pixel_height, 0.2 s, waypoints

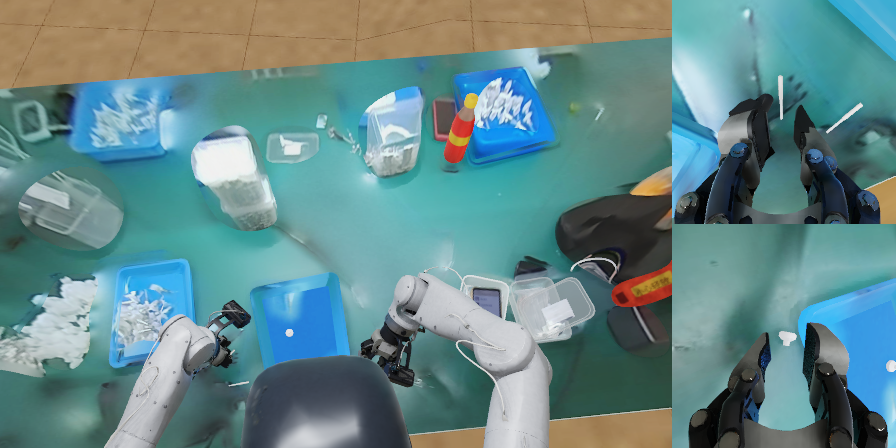R 62 1288 261, -48 68 -56, -87 -45 20, 30. L -294 1293 303, 12 98 13, 75 0 -66, 17. Camera 1335, -1 89 46, 100 1 0

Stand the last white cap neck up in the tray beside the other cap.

R367371048500500500500 L224354043500500501499
